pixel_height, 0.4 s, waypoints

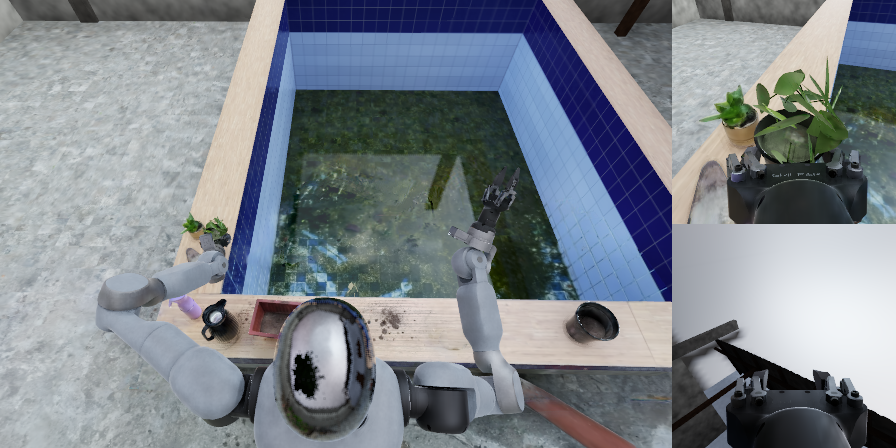R 496 750 696, 36 -65 67, 14 -67 -73, 58. L -500 1227 779, -26 58 77, 95 0 32, 74. Camera 1330, 0 83 56, 100 1 0

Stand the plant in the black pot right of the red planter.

R510170579500500500501 L246234092496524501459
